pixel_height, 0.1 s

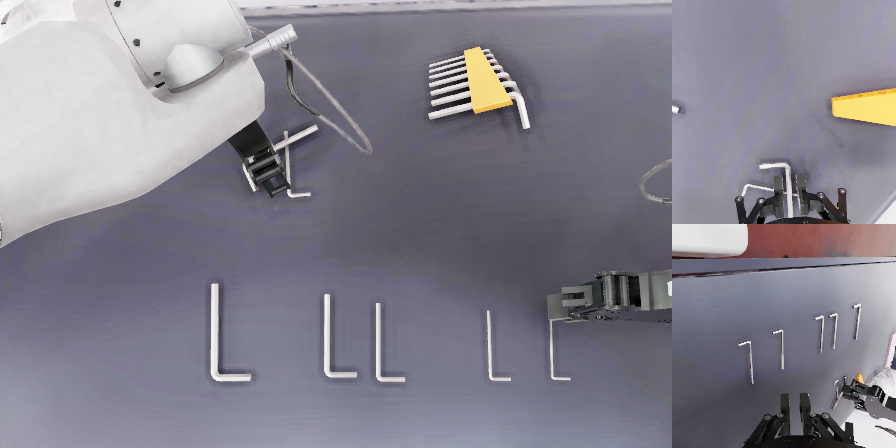R 143 651 95, -70 71 0, -71 -70 0, 10. L -93 701 236, 7 100 4, -43 0 90, 13. Camera 720, -4 97 24, 100 4 0

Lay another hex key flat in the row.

R572307069500500500501 L260150014500501500499
